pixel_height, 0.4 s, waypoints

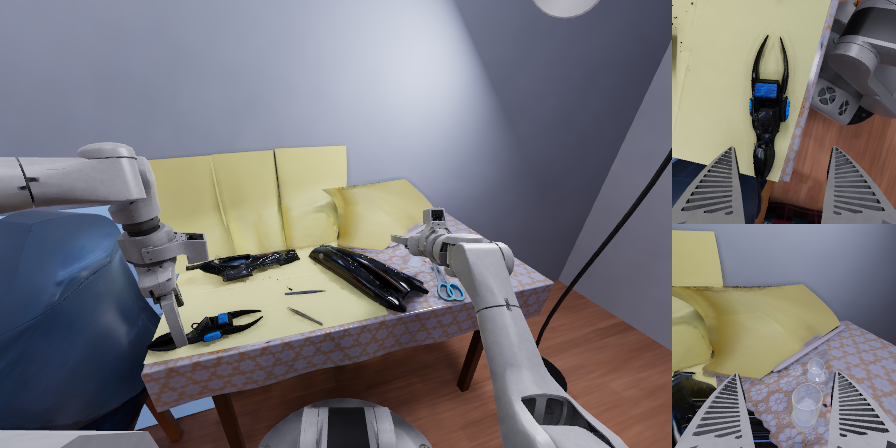R 245 445 758, -3 42 91, 100 3 2, 119. L -354 477 442, 1 100 0, 49 0 -87, 119. Base. Camera 571, 0 46 89, 100 0 0

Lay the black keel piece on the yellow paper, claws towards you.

L180322094 B520496492
